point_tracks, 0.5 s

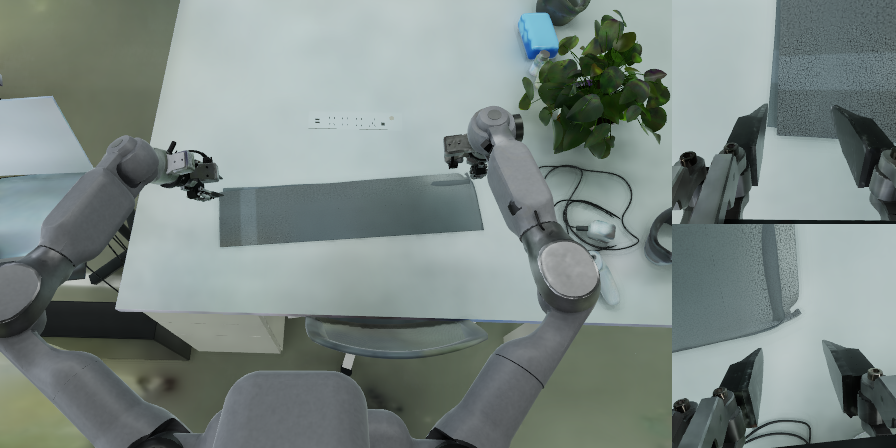R 356 -149 1312, 14 13 98, -10 -98 15, 43. L -297 -96 1283, 39 10 92, 11 98 -15, 43. Camera 1268, 0 -41 -91
0: (478.6, 154.5, 1.194)
1: (473.8, 178.6, 1.307)
2: (470.4, 155.3, 1.316)
10: (188.8, 178.1, 1.173)
11: (220.7, 198.7, 1.278)
12: (218.9, 174.6, 1.287)

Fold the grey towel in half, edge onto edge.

0: (480.2, 152.8, 1.181)
1: (475.2, 177.4, 1.295)
2: (471.6, 153.4, 1.304)
10: (187.7, 176.6, 1.161)
11: (220.2, 197.6, 1.266)
12: (218.4, 173.1, 1.275)
